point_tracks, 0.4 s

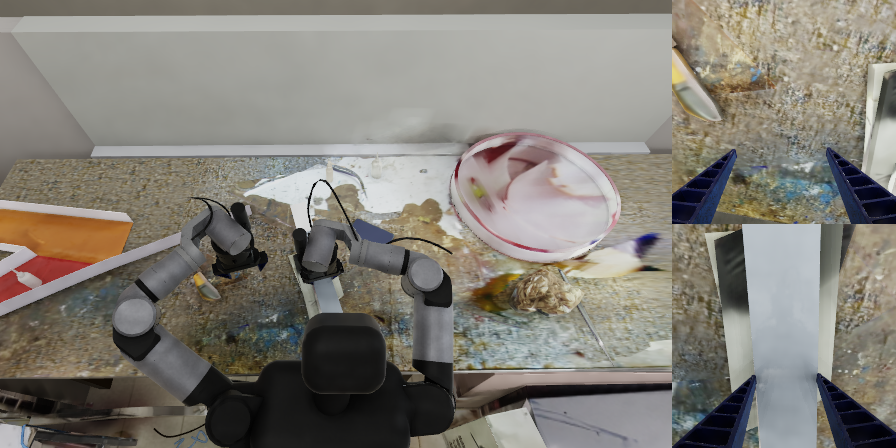R -43 177 1177, -5 39 92, 96 -24 15, 60. L -277 148 1131, -4 45 89, 96 -24 16, 89. Camera 1160, 0 -55 -84
0: (323.1, 269.1, 1.067)
1: (310.1, 283.1, 1.171)
2: (334.6, 276.4, 1.183)
10: (237.3, 258.1, 1.024)
11: (262.9, 267.8, 1.140)
12: (227.2, 277.1, 1.123)

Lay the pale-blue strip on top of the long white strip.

0: (323.0, 270.5, 1.074)
1: (316.5, 282.5, 1.181)
2: (328.3, 279.2, 1.187)
10: (237.2, 258.1, 1.024)
11: (263.1, 267.7, 1.140)
12: (227.0, 277.1, 1.123)
